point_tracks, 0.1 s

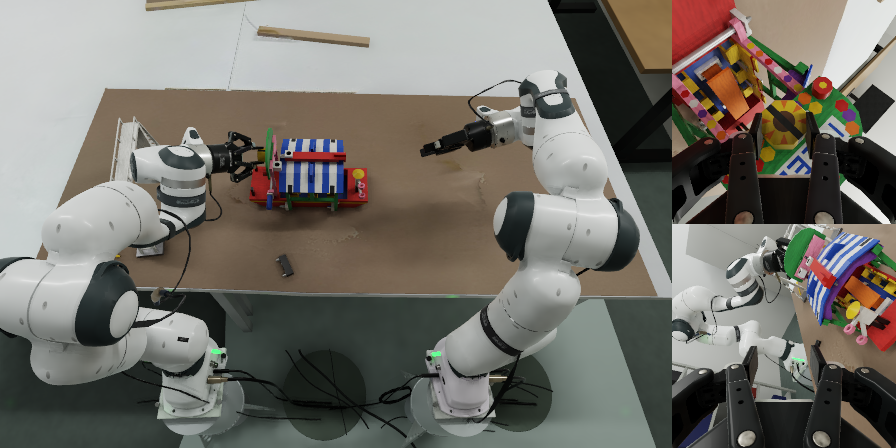R 236 -193 1059, -96 27 4, 5 4 100, 52. L -219 -196 1148, 69 -19 69, 3 -96 -29, 38. Camera 1126, 2 -46 -89
0: (470.3, 137.8, 1.054)
1: (428.2, 147.6, 1.023)
2: (423.6, 153.6, 1.095)
10: (221.7, 158.4, 1.064)
11: (258.9, 144.8, 1.139)
12: (259.5, 165.3, 1.156)

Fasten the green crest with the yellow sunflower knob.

0: (470.4, 137.8, 1.054)
1: (428.3, 147.6, 1.023)
2: (423.7, 153.6, 1.095)
10: (225.2, 157.8, 1.063)
11: (262.4, 151.3, 1.144)
12: (262.5, 158.4, 1.150)
